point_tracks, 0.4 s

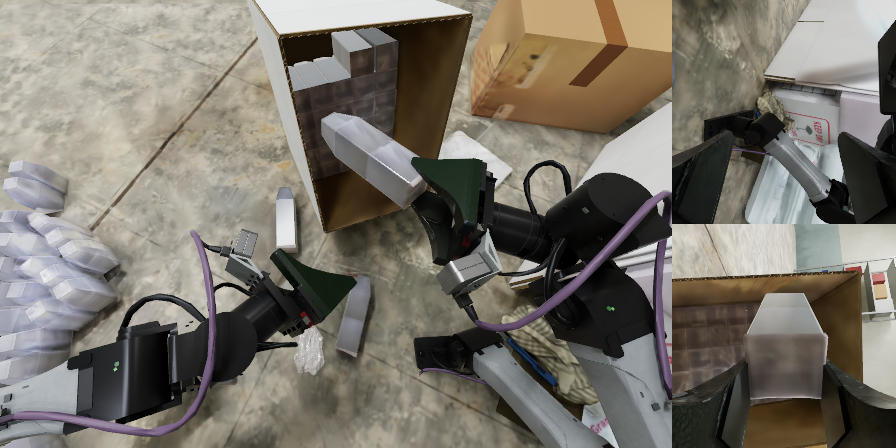R 107 -58 377, -94 -31 16, 4 -55 -84, 49. L -6 100 419, 65 -45 61, 42 -44 -79, 87. Camera 728, 3 -37 -93
0: (504.5, 207.6, 0.358)
1: (407.5, 197.4, 0.406)
2: (421.5, 163.0, 0.348)
10: (268.6, 346.5, 0.346)
11: (348.0, 279.5, 0.376)
12: (318.8, 297.7, 0.461)

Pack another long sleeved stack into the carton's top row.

0: (486.4, 179.6, 0.366)
1: (401.8, 151.9, 0.409)
2: (406.3, 137.2, 0.385)
10: (287.8, 340.9, 0.410)
11: (358.0, 303.7, 0.472)
12: (314.1, 307.1, 0.538)
